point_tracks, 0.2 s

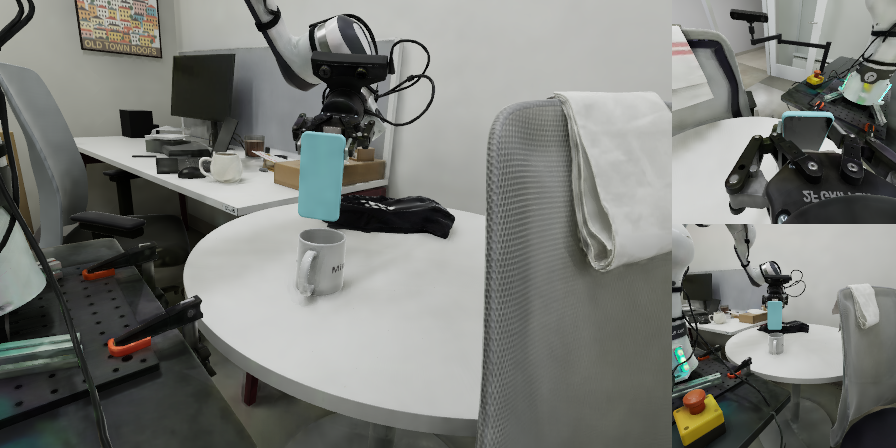R -21 -115 605, -23 65 -72, -97 -14 19, 72. Camera 322, 6 -95 -32
0: (340.2, 118.1, 0.692)
1: (351.4, 155.1, 0.597)
2: (295.4, 148.8, 0.614)

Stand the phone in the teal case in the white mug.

0: (341.5, 122.5, 0.704)
1: (342.3, 156.7, 0.611)
2: (310.9, 153.9, 0.620)
